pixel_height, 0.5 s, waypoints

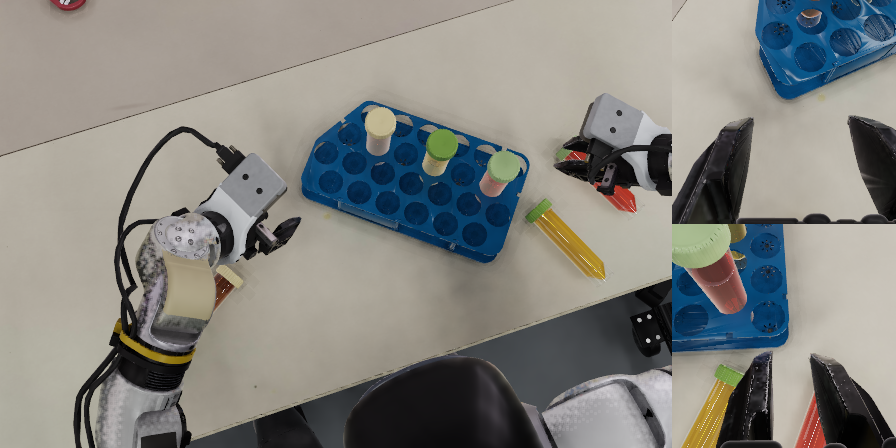R 264 871 291, -64 72 26, 39 1 92, 22. L -68 864 233, 49 73 48, 70 1 -72, 55. Camera 963, 0 97 24, 100 0 0

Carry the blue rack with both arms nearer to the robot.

R540154075502496506499 L328176075498512498499
